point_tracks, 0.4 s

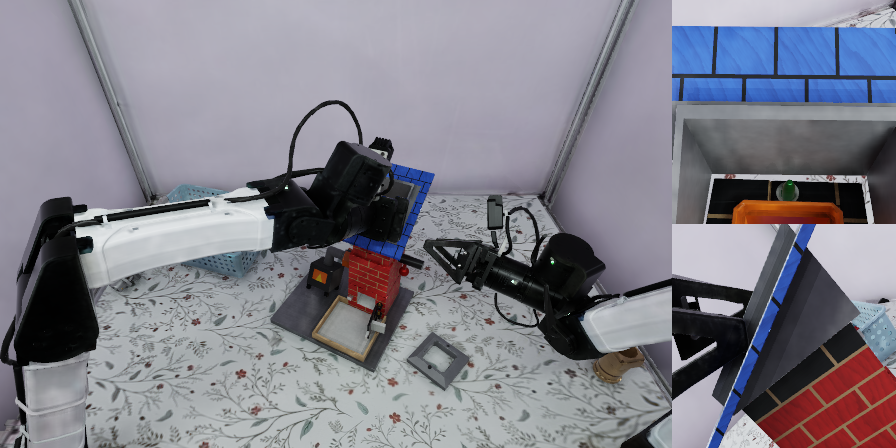R 171 38 659, -84 -39 37, 39 2 92, 93. L 73 -30 669, 44 -14 89, 88 29 -39, 80. Camera 678, -1 -77 -64
0: (510.2, 278.0, 0.615)
1: (432.4, 247.7, 0.607)
2: (442.9, 245.4, 0.711)
10: (350.3, 215.0, 0.562)
11: (406.9, 214.5, 0.649)
12: (352.7, 198.6, 0.688)

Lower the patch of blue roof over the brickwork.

0: (510.2, 278.1, 0.615)
1: (432.4, 247.7, 0.607)
2: (443.0, 245.5, 0.711)
10: (350.6, 216.3, 0.567)
11: (402.1, 218.7, 0.659)
12: (354.3, 202.8, 0.692)
